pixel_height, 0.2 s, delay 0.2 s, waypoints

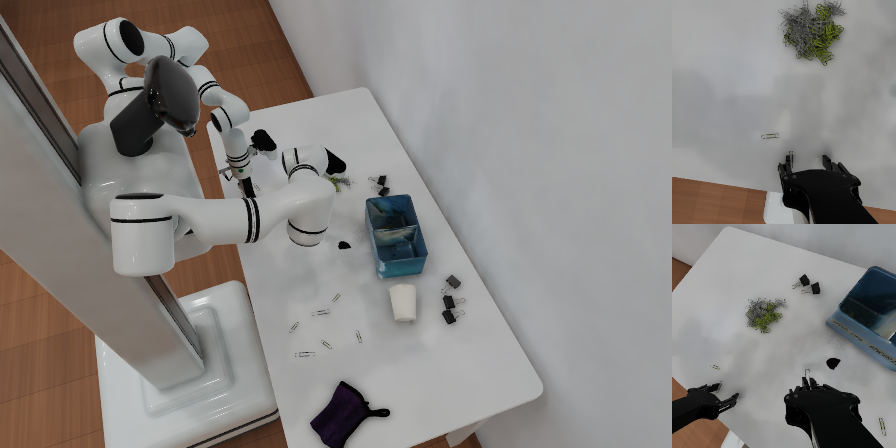R -57 1002 724, 4 97 24, 80 12 -60, 8. L -252 1073 832, 2 100 -4, 52 -5 -85, 62. Camera 1088, 0 82 58, 100 0 0

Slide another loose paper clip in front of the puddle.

R330209108510500492492 L259217016500501500500
